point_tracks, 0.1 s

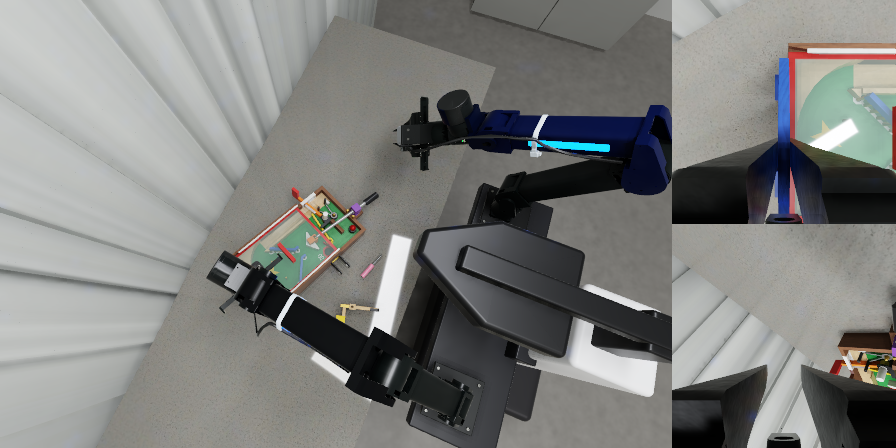R 161 -225 841, -71 -11 70, 6 97 22, 29. L -213 136 799, -31 9 95, 72 -63 29, 8. Camera 962, 0 -28 -96
0: (441.6, 133.4, 0.757)
1: (398.2, 127.2, 0.835)
2: (398.4, 146.9, 0.846)
10: (252.7, 283.4, 0.685)
11: (254.0, 275.4, 0.803)
12: (245.0, 283.1, 0.795)

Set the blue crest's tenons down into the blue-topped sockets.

0: (441.7, 133.4, 0.757)
1: (398.2, 127.2, 0.835)
2: (398.5, 146.9, 0.846)
10: (252.6, 283.8, 0.687)
11: (252.3, 276.3, 0.803)
12: (245.8, 281.8, 0.798)
